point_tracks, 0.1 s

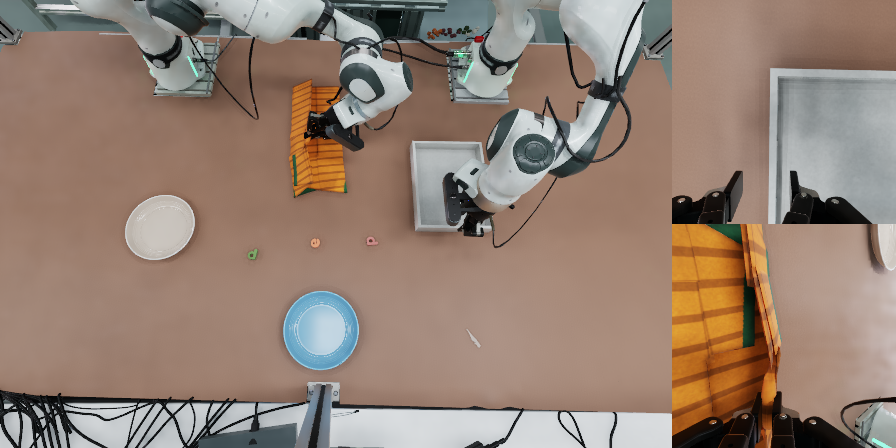R -83 -272 1003, -72 22 66, -70 -23 -68, 12. L 341 -7 888, -1 32 95, 1 -95 32, 44. Camera 930, 1 -32 -95
0: (337.2, 118.6, 0.923)
1: (312.9, 137.7, 1.014)
2: (305.1, 133.3, 0.992)
10: (480.4, 204.5, 0.774)
11: (460.1, 210.3, 0.898)
12: (462.8, 232.5, 0.878)

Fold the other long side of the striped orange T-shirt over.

0: (336.5, 118.2, 0.922)
1: (310.8, 136.5, 1.008)
2: (305.9, 133.8, 0.994)
10: (481.1, 203.5, 0.773)
11: (460.6, 209.4, 0.897)
12: (463.3, 231.6, 0.876)
